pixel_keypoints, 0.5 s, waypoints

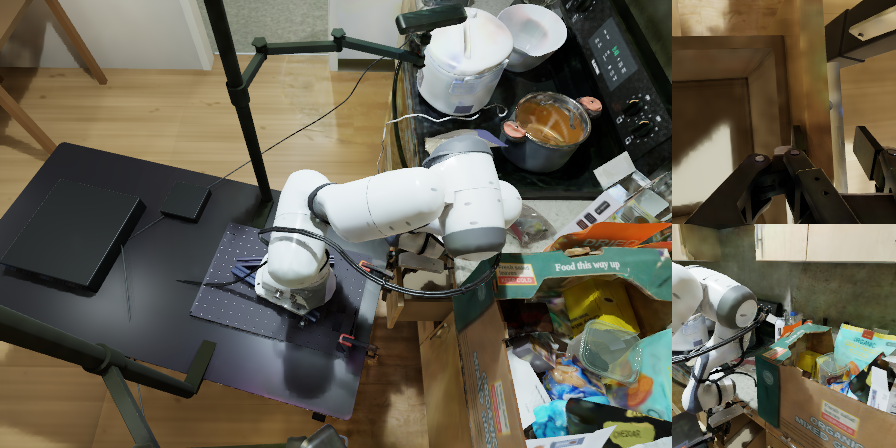R 203 167 1312, -25 69 68, -97 -19 -16, 41. Camera 1513, 0 -48 -88

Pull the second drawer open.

R570538498563574499549570499
